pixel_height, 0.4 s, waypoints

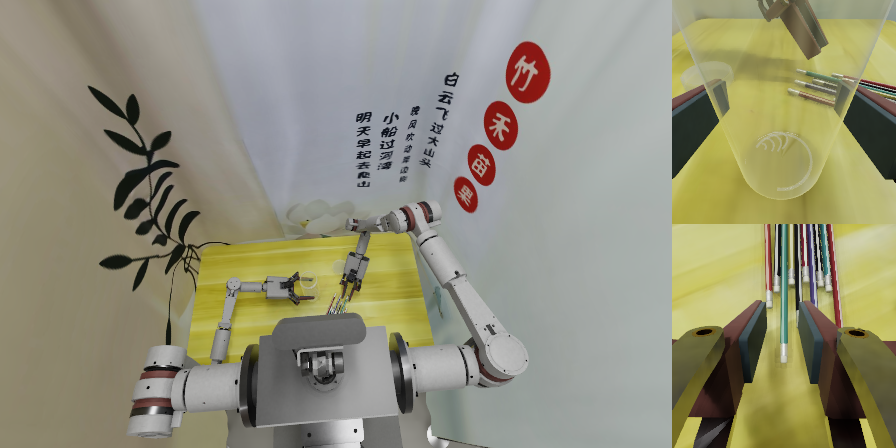R 28 1300 432, -25 77 -59, -92 0 38, 22. L -114 1283 459, 94 34 9, 10 1 -100, 70. Camera 1352, -1 86 51, 100 1 0

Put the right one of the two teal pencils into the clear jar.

R346299016500500500499 L313289069500500500459
